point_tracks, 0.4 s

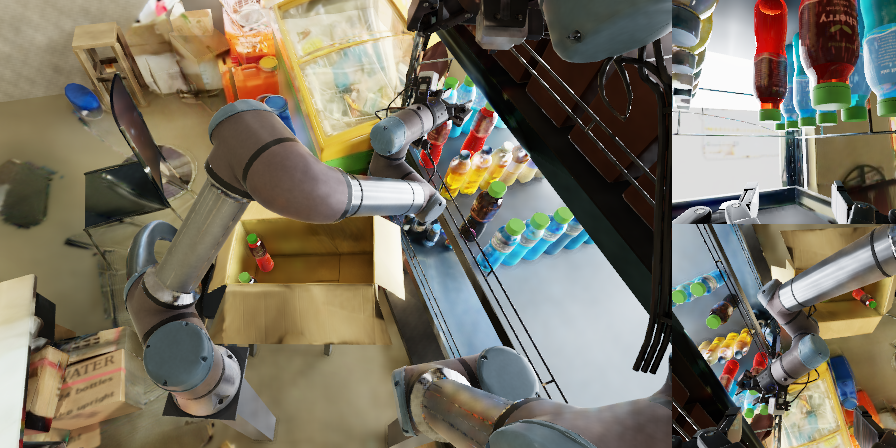R 168 -249 515, 3 8 100, -100 -7 4, 87. L 326 -335 984, 71 -47 52, -69 -63 37, 61. Camera 932, 3 -57 -82
0: (489.5, -18.3, 0.395)
1: (495.9, 46.5, 0.513)
2: (418.0, 43.0, 0.517)
10: (432.8, 112.2, 0.922)
11: (446.5, 90.4, 0.999)
12: (471.1, 105.7, 0.970)

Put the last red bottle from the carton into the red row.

0: (489.5, -18.3, 0.395)
1: (495.9, 46.5, 0.513)
2: (417.9, 43.0, 0.517)
10: (414.1, 106.2, 0.836)
11: (420.2, 81.3, 0.920)
12: (449.7, 94.3, 0.897)
